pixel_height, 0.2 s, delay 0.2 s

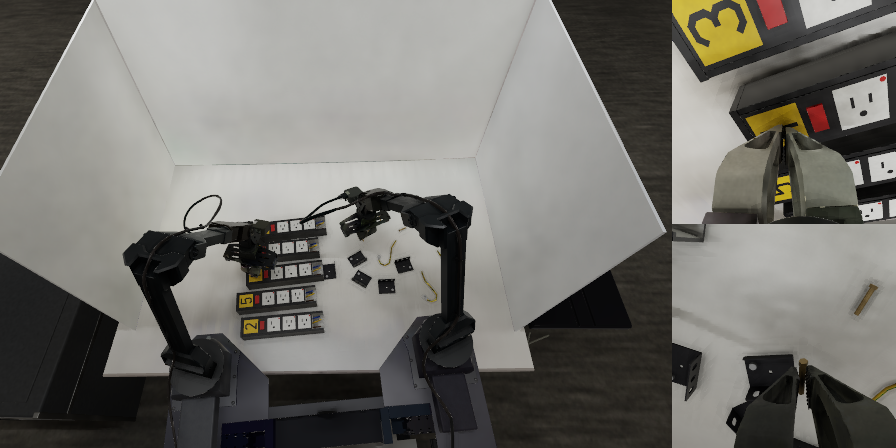R 58 1004 523, -9 99 -4, 90 10 42, 4. L -266 1014 406, -4 99 -16, 97 0 -24, 0. Camera 1071, -2 87 49, 100 2 0

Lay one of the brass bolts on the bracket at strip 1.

R333260062497528507496 L256275052500500500500
